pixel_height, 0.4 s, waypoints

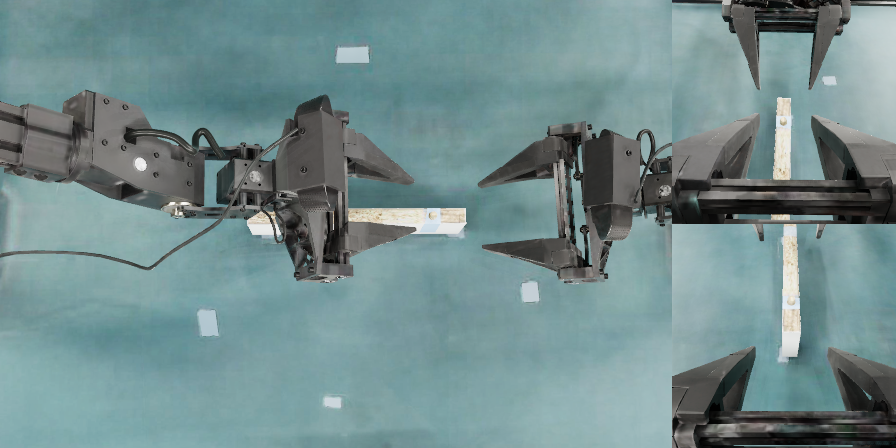R 160 744 173, -90 43 -1, -1 0 100, 61. L 57 694 169, 89 45 2, 2 -1 -100, 40. Camera 809, 0 98 21, 100 0 0

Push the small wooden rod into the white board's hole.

R511210074500500501501 L386202126500499501500
